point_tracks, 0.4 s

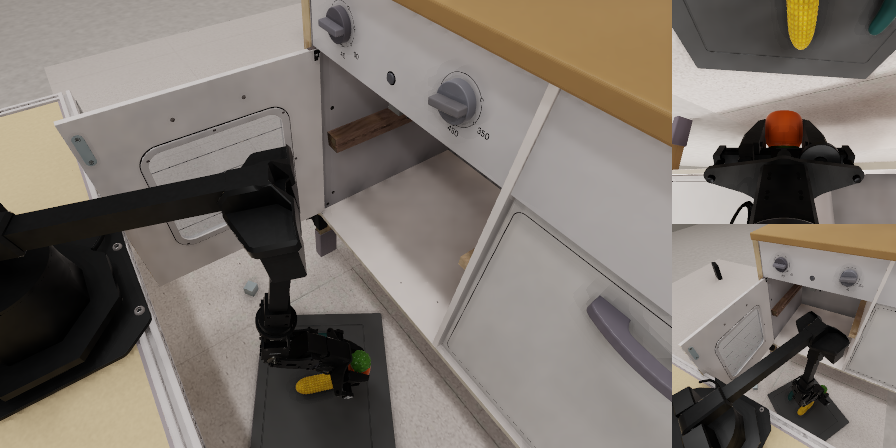R 35 224 619, 71 37 60, -14 -76 64, 36. Camera 742, 0 -65 -76
0: (299.9, 352.4, 0.547)
1: (361.3, 384.0, 0.601)
2: (355.2, 348.9, 0.637)

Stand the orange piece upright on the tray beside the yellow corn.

0: (282.6, 385.9, 0.554)
1: (344.7, 420.3, 0.599)
2: (344.1, 386.3, 0.632)
